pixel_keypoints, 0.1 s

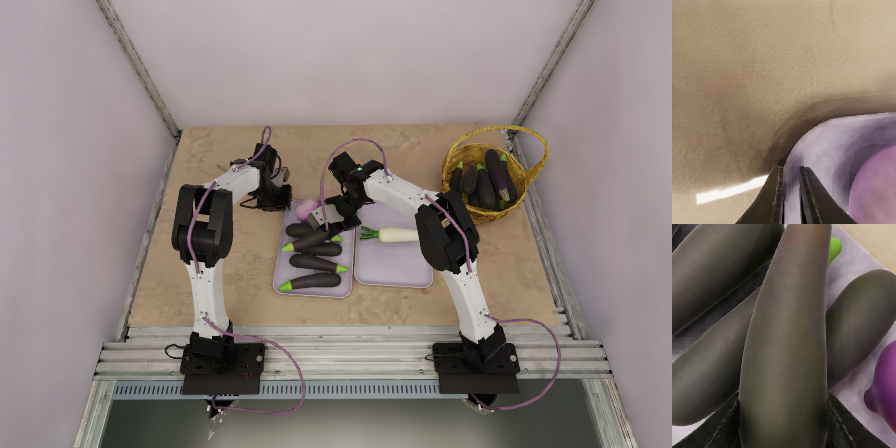R -23 17 1020, -50 58 65, -56 -78 26, 39. L -150 -50 1107, 30 32 90, 95 -8 -29, 11. Camera 954, -1 -49 -87

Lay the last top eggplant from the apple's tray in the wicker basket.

R514470499494512503490505493 L432458508452482509446483505
